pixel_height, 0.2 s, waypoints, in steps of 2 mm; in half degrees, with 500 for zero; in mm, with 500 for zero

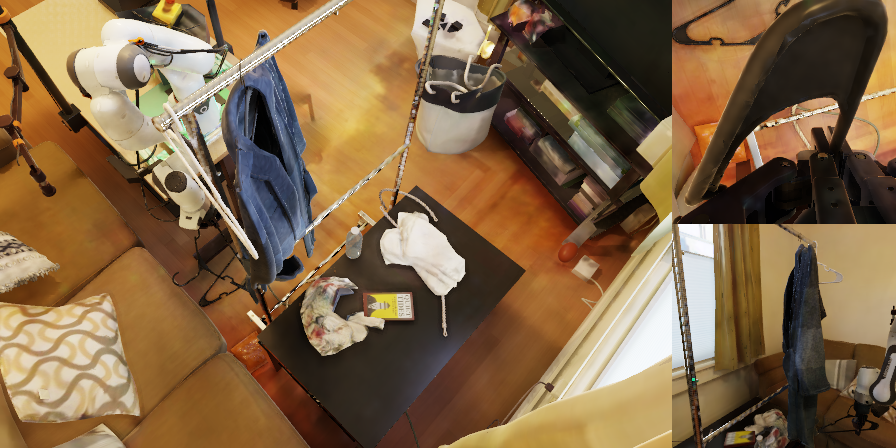R -428 1635 834, 13 99 9, 84 -16 51, 7. Camera 1827, 0 89 46, 100 0 0

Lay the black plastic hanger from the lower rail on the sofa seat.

R212239086498500493493
